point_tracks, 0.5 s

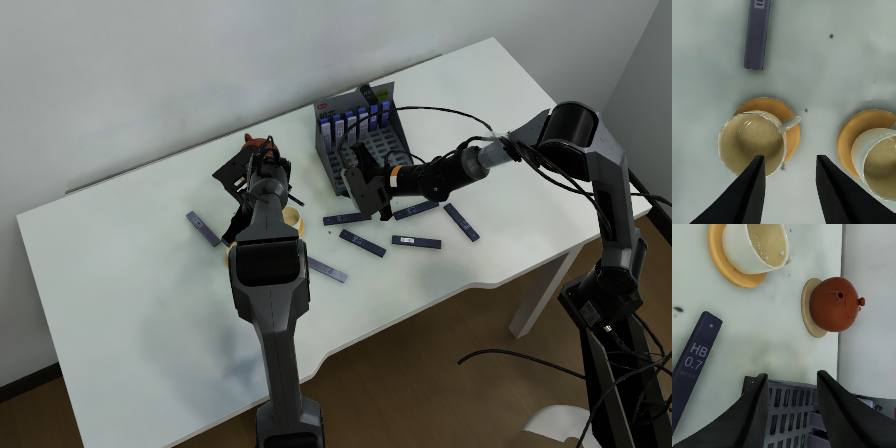R 17 -79 1281, -73 -1 69, -37 -83 -40, 31. L -158 8 1221, -24 41 88, 63 -63 46, 30. Camera 1123, 0 -54 -84
0: (392.2, 181.7, 1.198)
1: (349.4, 195.1, 1.291)
2: (339.8, 172.8, 1.270)
10: (260.7, 200.6, 1.115)
11: (261.3, 220.1, 1.233)
12: (242.9, 236.9, 1.210)

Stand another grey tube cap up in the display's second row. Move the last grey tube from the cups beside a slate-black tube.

0: (390.2, 193.7, 1.190)
1: (352.5, 212.1, 1.288)
2: (335.5, 197.2, 1.260)
10: (237.4, 192.8, 1.123)
11: (243.0, 213.3, 1.241)
12: (223.3, 229.4, 1.219)
